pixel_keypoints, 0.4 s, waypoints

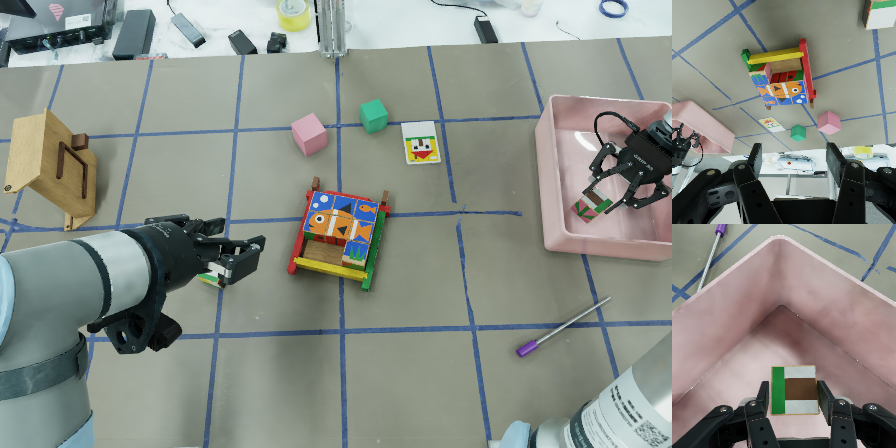R 520 -49 822, -37 62 69, -58 -73 36, 51. L -129 15 556, 44 -17 88, -86 -35 36, 65. Camera 801, -4 -41 -91

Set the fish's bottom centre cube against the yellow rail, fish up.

R815395497767469507756456488 L334548500381501499428533501
